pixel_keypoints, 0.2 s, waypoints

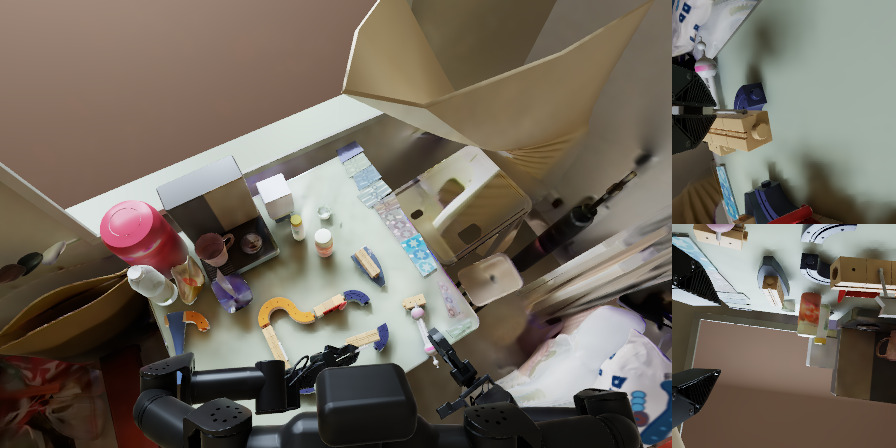R 286 327 1224, -54 -71 46, -17 -44 -88, 56. L 56 395 1276, 65 -8 76, -32 -93 17, 6. Camera 1450, -1 -42 -91

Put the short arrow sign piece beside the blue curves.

R622716500595668503596659497 L478748483500718490503727492
